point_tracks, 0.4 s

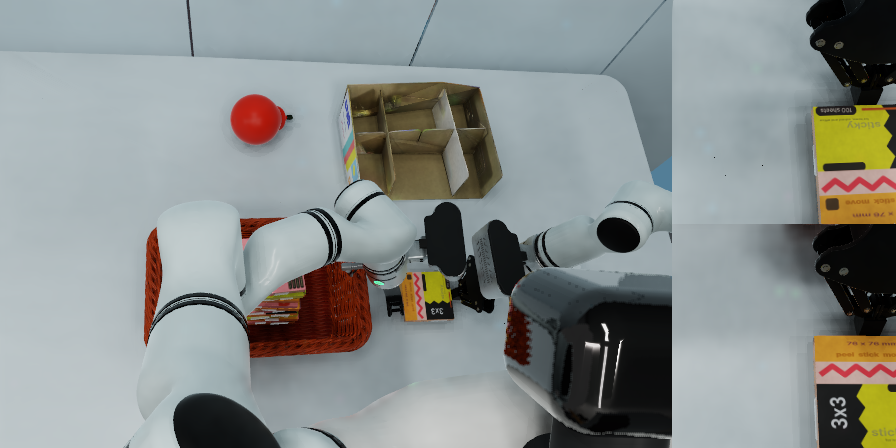R 193 112 986, -45 37 81, -7 -92 38, 0. L 95 114 973, 17 38 91, 6 92 -39, 0. Camera 928, 15 -40 -91
0: (508.5, 270.8, 0.889)
1: (458.2, 300.3, 0.982)
2: (456.3, 288.2, 0.990)
10: (389.7, 273.2, 0.864)
11: (397.0, 302.7, 0.969)
12: (395.8, 290.4, 0.977)

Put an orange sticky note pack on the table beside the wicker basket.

0: (510.5, 273.2, 0.893)
1: (460.8, 302.9, 0.986)
2: (459.0, 290.8, 0.994)
10: (386.1, 276.8, 0.864)
11: (393.9, 305.6, 0.969)
12: (392.6, 293.3, 0.977)
